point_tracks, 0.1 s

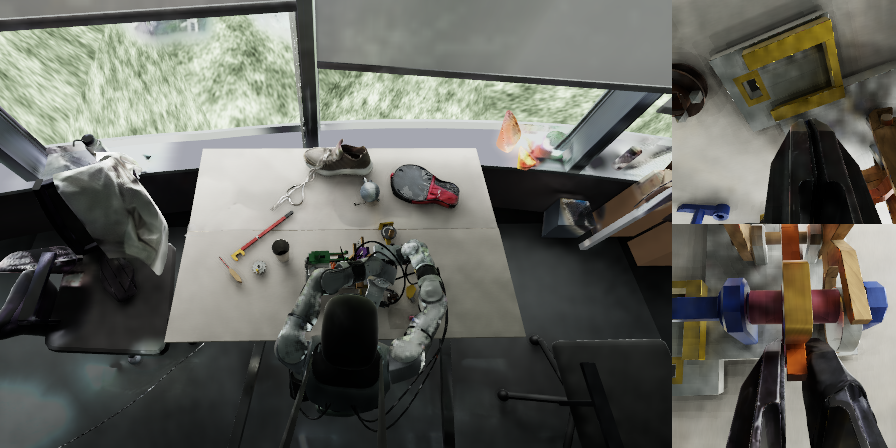R 136 139 1173, -68 34 65, -3 -90 44, 10. L 112 202 1124, -13 34 93, -94 -35 -1, 0. Camera 1154, 2 -46 -89
0: (404.2, 254.8, 1.096)
1: (376.1, 268.9, 1.167)
2: (375.4, 260.6, 1.180)
10: (379.5, 278.6, 1.012)
11: (367.4, 284.6, 1.124)
12: (373.1, 286.7, 1.124)

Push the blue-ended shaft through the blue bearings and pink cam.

0: (403.3, 253.2, 1.097)
1: (375.9, 267.2, 1.170)
2: (375.2, 261.7, 1.179)
10: (378.7, 277.0, 1.015)
11: (366.6, 282.9, 1.126)
12: (372.3, 284.8, 1.127)
